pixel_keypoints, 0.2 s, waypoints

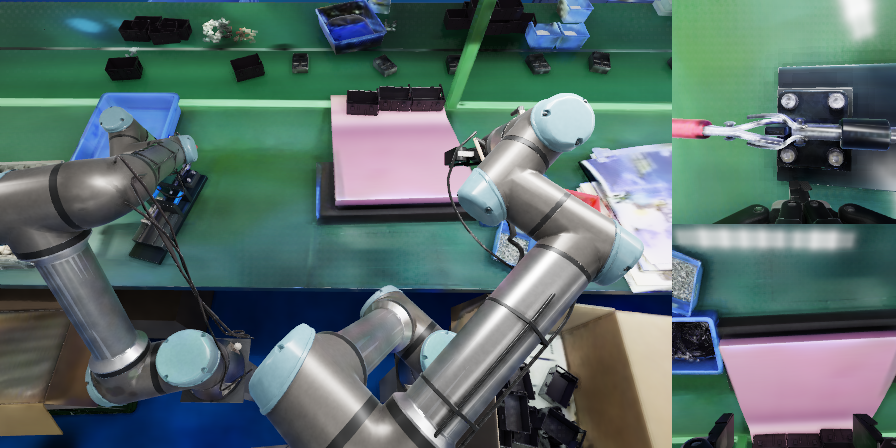R 295 -131 777, -2 1 100, -100 -2 -2, 87. L -571 -192 1243, 6 28 96, -24 93 -26, 0. Camera 1039, 0 -49 -87

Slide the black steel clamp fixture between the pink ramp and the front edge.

L320398509338425508340418508
